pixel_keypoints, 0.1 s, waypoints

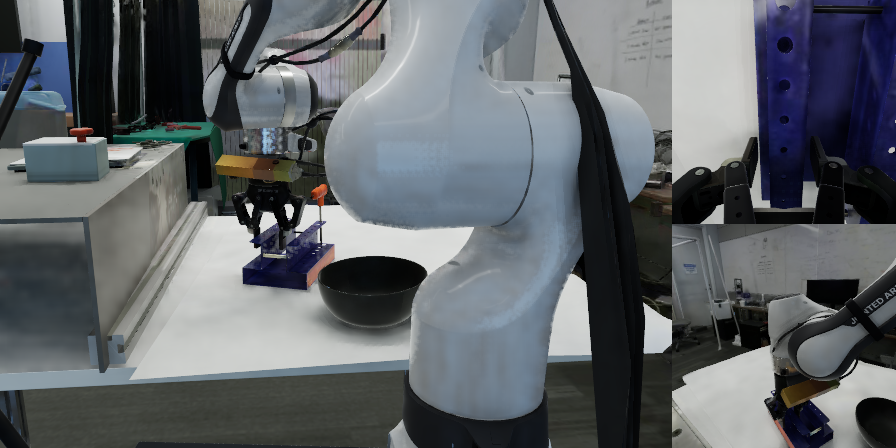R -125 36 1083, -1 97 23, 97 6 -24, 47. Camera 358, 0 -97 -25

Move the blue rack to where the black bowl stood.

R433432497421524497451527498
